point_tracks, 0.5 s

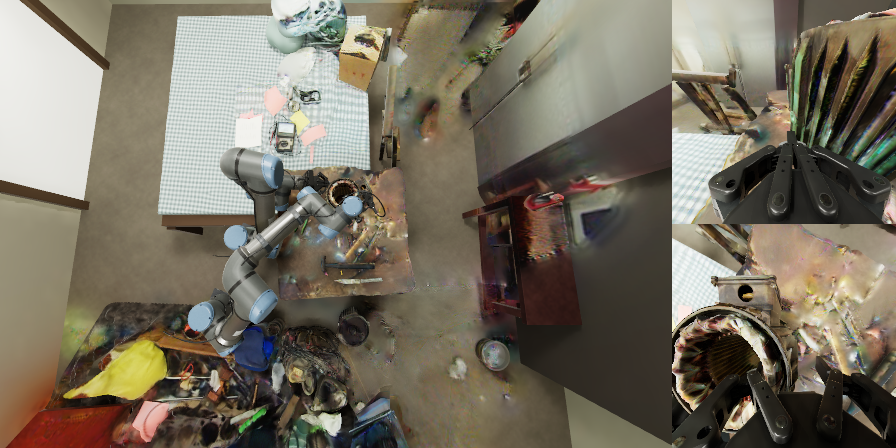R 81 -68 1239, 6 0 100, 50 87 -3, 74. L -17 -214 1357, 93 -2 36, 7 99 -15, 0. Camera 1391, 0 -15 -99
0: (352.4, 208.8, 1.119)
1: (347.5, 201.9, 1.240)
2: (357.1, 218.4, 1.238)
10: (311.5, 183.4, 1.314)
11: (333.1, 186.2, 1.356)
12: (332.8, 182.6, 1.359)

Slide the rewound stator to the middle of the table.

0: (351.9, 207.9, 1.119)
1: (347.1, 201.0, 1.240)
2: (356.6, 217.6, 1.238)
10: (311.0, 182.4, 1.315)
11: (332.6, 185.4, 1.356)
12: (332.4, 181.8, 1.359)
